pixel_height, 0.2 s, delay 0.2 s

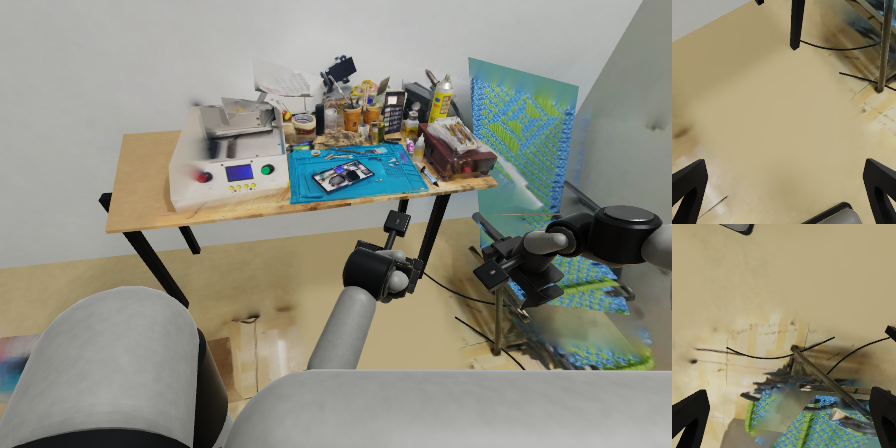R 343 522 335, -1 100 1, -39 -2 92, 89. L 114 535 402, 29 74 61, 91 0 -42, 89. Base. Camera 652, 0 71 70, 100 0 0

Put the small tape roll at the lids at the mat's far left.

R508288131498498499500 L390266114499501500499 B500500500
